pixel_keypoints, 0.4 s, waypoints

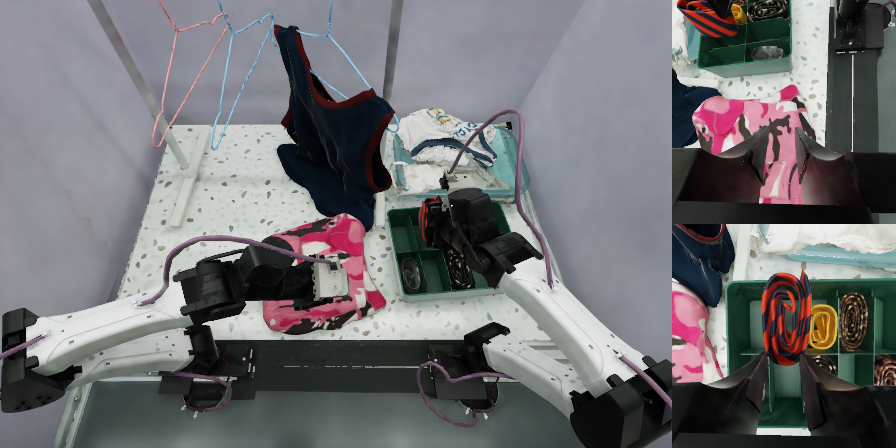R 234 13 792, -8 -31 95, 99 -8 6, 37. L -3 125 675, 85 10 52, 9 94 -32, 30. Camera 854, 0 -48 -87

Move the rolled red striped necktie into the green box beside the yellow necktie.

R619540518594514519602513516 L442594500500611501497577498
